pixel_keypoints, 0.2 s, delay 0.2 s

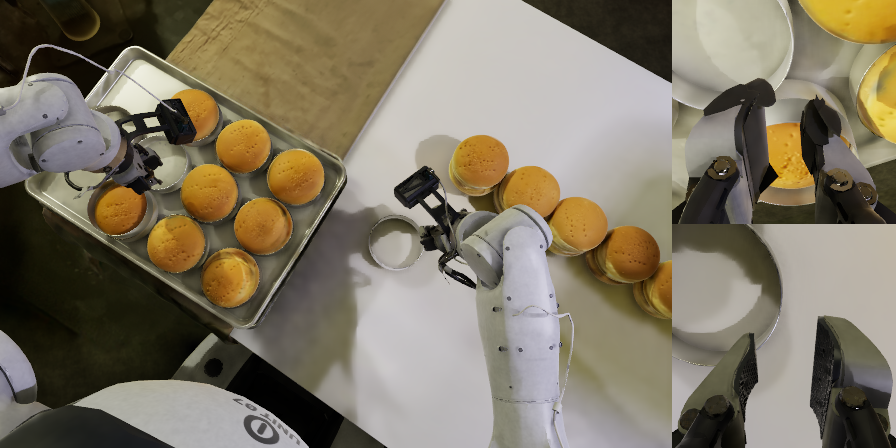R 175 3 879, -24 -11 97, 80 -59 13, 28. L -318 -82 817, 8 16 98, 49 86 -18, 13. Camera 904, 0 -21 -98

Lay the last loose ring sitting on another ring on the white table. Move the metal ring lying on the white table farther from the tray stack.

R615508528576507525594488524 L245394499292433500284415498
